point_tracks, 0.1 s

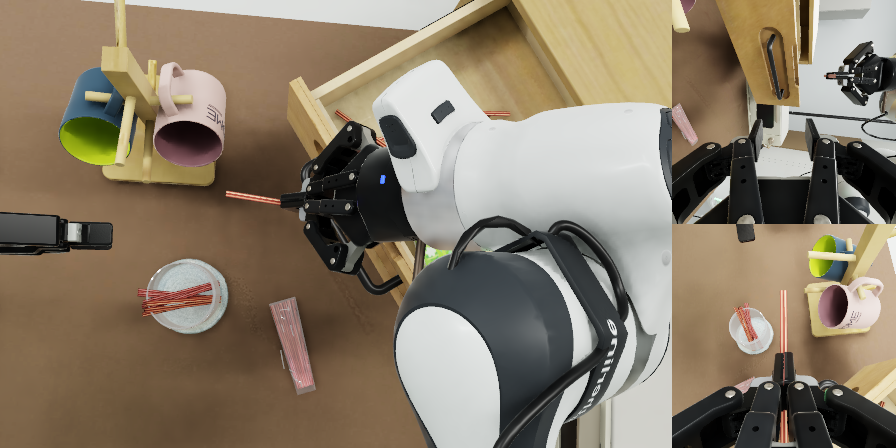R -36 -19 618, -67 3 74, 13 -98 16, 3. L -226 12 650, 95 3 32, 32 -9 -94, 44. Camera 1010, 9 -10 -99
0: (392.7, 194.1, 0.528)
1: (294.9, 215.4, 0.616)
2: (298.5, 190.7, 0.619)
10: (-39.9, 234.1, 0.612)
11: (100.5, 234.2, 0.620)
12: (101.0, 239.4, 0.681)

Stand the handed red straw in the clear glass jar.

0: (362.2, 207.6, 0.541)
1: (266.1, 225.0, 0.625)
2: (268.3, 203.5, 0.627)
10: (-39.8, 234.1, 0.612)
11: (100.5, 234.2, 0.620)
12: (101.1, 239.4, 0.681)
